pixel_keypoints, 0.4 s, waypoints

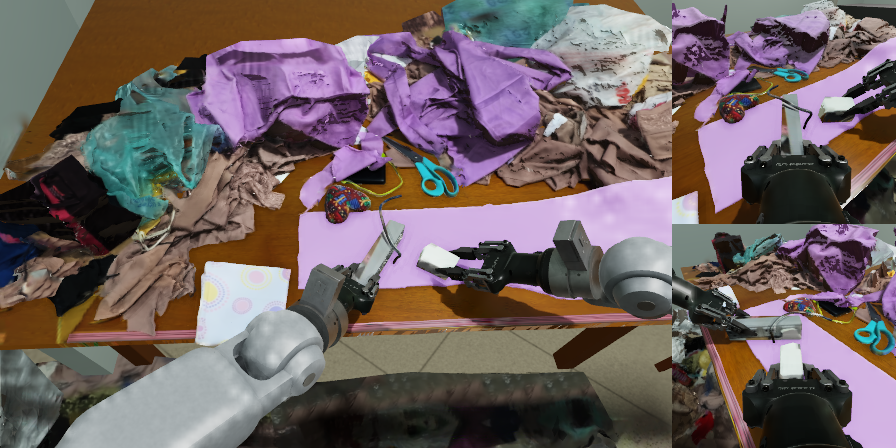R 195 68 772, -69 -1 72, 52 -70 49, 37. L 60 82 772, 43 -25 87, 85 43 -30, 31. Camera 709, 0 -57 -82

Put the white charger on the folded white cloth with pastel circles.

R689539425615538444619525421 L506607500538572507528564495
